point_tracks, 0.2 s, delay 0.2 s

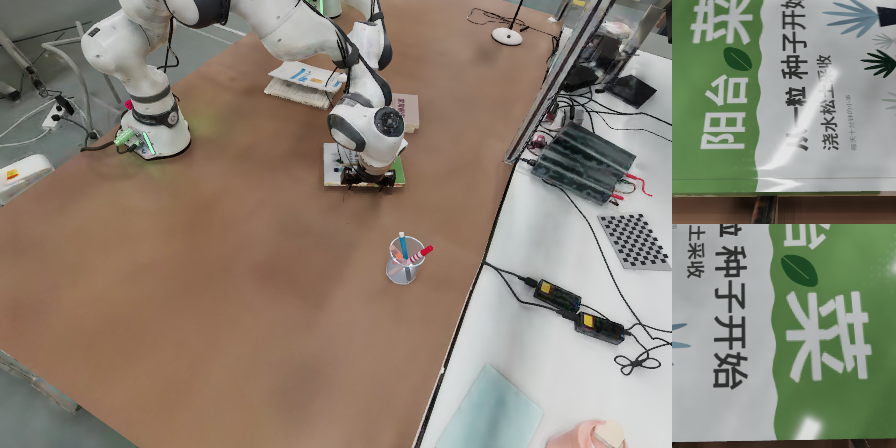R 85 -107 1179, -8 32 94, 100 2 8, 88. L 78 -266 1289, -5 95 31, -100 -2 -8, 0. Camera 881, 8 -60 -80
0: (371.1, 169.9, 1.065)
1: (346.5, 187.5, 1.175)
2: (382.5, 188.5, 1.183)
10: (362.4, 103.3, 1.252)
11: (357.0, 141.8, 1.288)
12: (363.1, 142.0, 1.290)

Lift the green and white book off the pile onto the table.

0: (371.0, 168.7, 1.079)
1: (346.3, 185.1, 1.189)
2: (381.9, 186.0, 1.198)
10: (362.9, 104.1, 1.250)
11: (357.6, 142.8, 1.283)
12: (363.8, 143.0, 1.285)
